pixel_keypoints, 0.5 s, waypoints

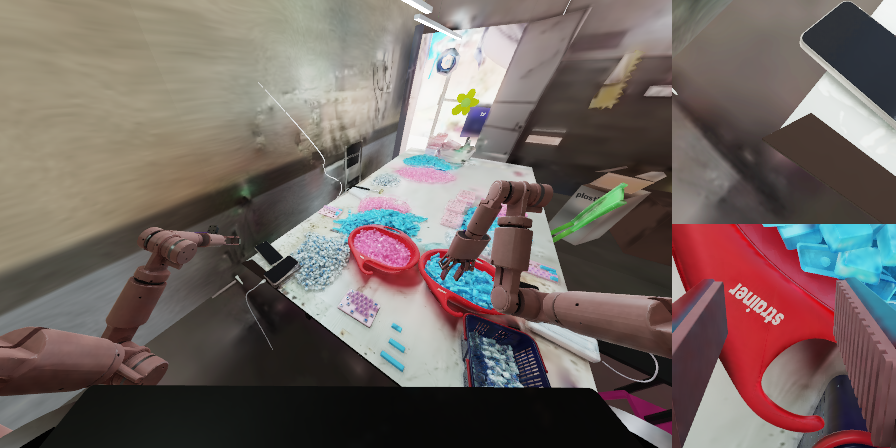R 399 183 658, 0 80 60, 100 4 -6, 37. L -440 71 774, -1 11 99, 100 -1 1, 81. Base. Camera 704, 0 -80 -61

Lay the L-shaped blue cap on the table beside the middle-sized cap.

R652523567627552581647565540 L375525500406525500382526500 B499500500
